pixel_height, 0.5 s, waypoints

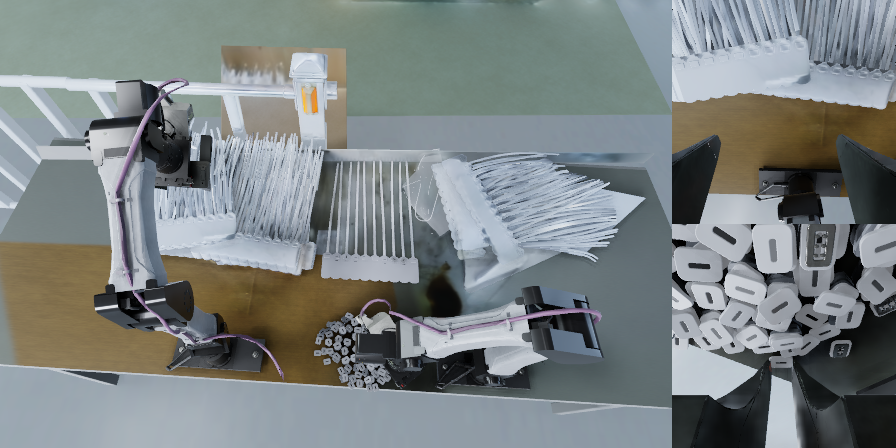R 165 956 133, 1 100 0, 82 -1 57, 15. L -302 651 465, 1 87 48, 100 1 -4, 87. Camera 969, 1 87 49, 100 -1 0

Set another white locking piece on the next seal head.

R401374043500499503485 L186183317500500500500
